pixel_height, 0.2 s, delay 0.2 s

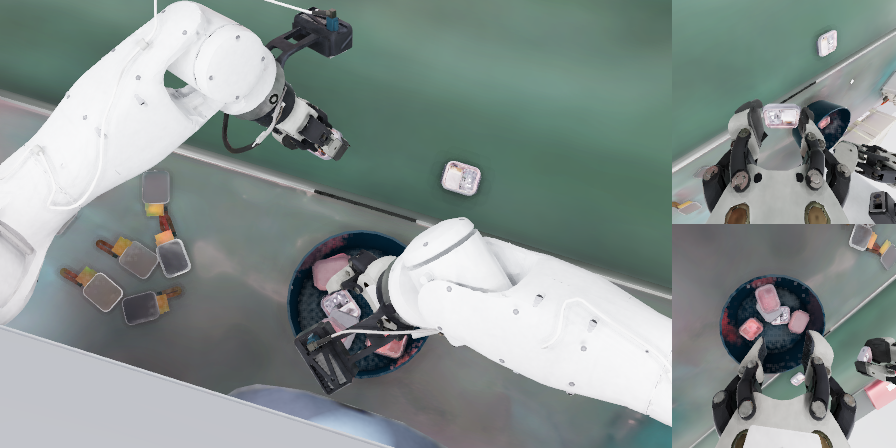R 25 1114 124, -38 93 2, -53 -23 81, 52. L -17 1135 321, 47 88 -13, 70 -45 -55, 46. Camera 1225, 0 98 19, 100 0 0

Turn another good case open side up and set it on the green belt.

R337328091497480475499 L306130051515503551485
